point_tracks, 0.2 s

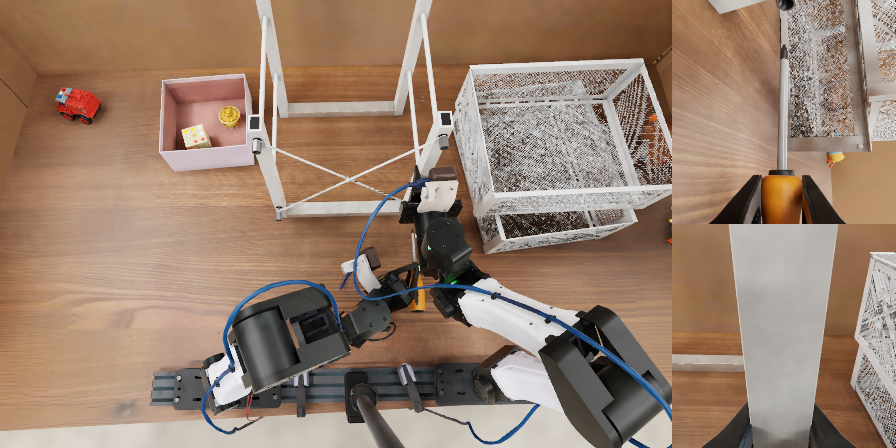R 160 -94 781, -3 -90 44, 100 -2 1, 21. L 152 90 845, 67 -57 47, 33 -33 -88, 20. Camera 893, 0 -34 -94
0: (431.1, 231.9, 0.728)
1: (412.0, 173.2, 0.781)
2: (434.0, 172.7, 0.781)
10: (374.4, 309.4, 0.789)
11: (417.3, 266.9, 0.827)
12: (407.4, 271.7, 0.863)

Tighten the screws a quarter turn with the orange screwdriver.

0: (431.8, 236.1, 0.725)
1: (415.2, 177.0, 0.778)
2: (431.8, 176.5, 0.779)
10: (374.4, 309.4, 0.789)
11: (414.7, 268.1, 0.837)
12: (409.8, 270.5, 0.854)
